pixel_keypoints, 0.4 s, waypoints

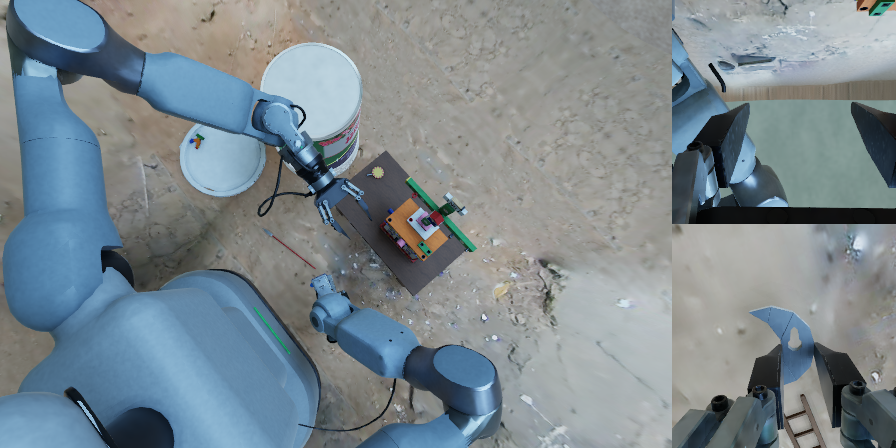R -4 239 1123, 3 9 100, 92 -39 1, 21. L 52 7 797, 60 75 28, 76 -64 8, 65. Camera 1205, 0 -14 -99

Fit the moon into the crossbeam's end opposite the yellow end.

R501622434500603442506598439 L495454504540495504511533504
